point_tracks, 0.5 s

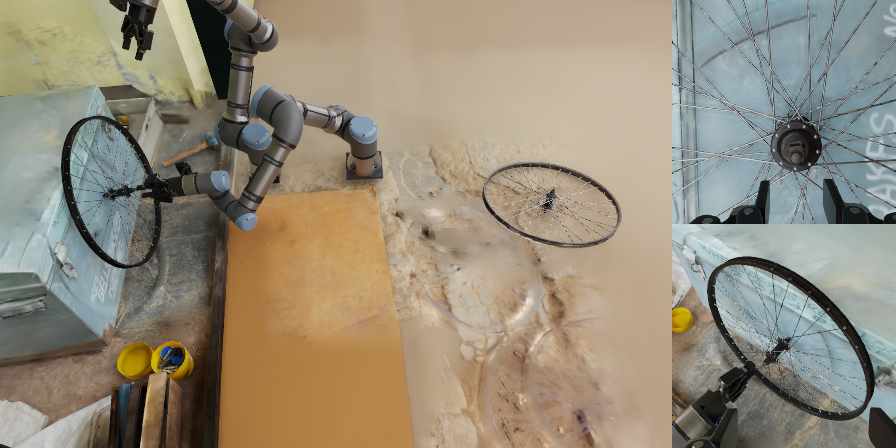R -662 -548 1497, -41 83 39, -67 -56 48, 88. L -713 -120 1703, -99 12 10, 15 60 78, 40. Camera 1517, -7 -61 -79
0: (140.6, 17.9, 1.451)
1: (139.3, 61.4, 1.472)
2: (124.0, 48.6, 1.523)
10: (173.5, 187.3, 1.691)
11: (146.3, 196.8, 1.726)
12: (138.4, 186.0, 1.679)

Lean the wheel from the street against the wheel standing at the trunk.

0: (140.5, 17.9, 1.451)
1: (139.3, 61.4, 1.472)
2: (124.0, 48.7, 1.523)
10: (215.5, 186.4, 1.621)
11: (187.7, 201.3, 1.653)
12: (179.4, 191.1, 1.605)
